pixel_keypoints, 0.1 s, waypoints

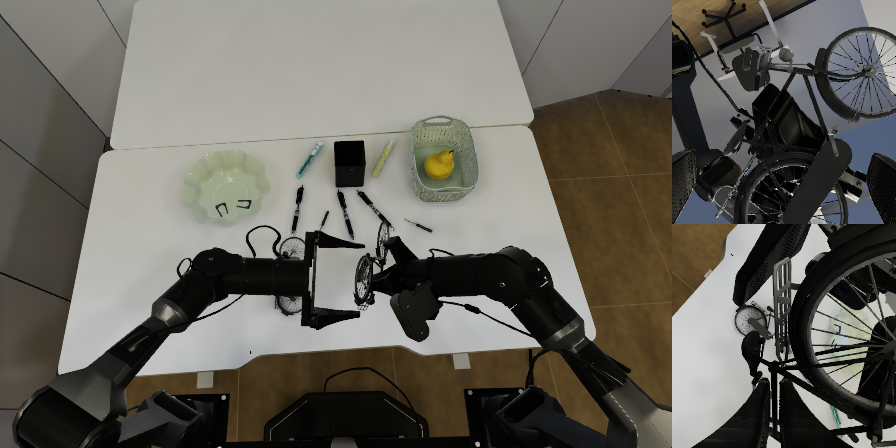R 67 96 686, -68 16 71, -48 -83 -27, 3. L 28 88 658, 99 5 10, 5 -100 -3, 99. Camera 960, -1 -42 -91

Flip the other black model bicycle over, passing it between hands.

R604579500543593499539581501 L454578502531523503527639506
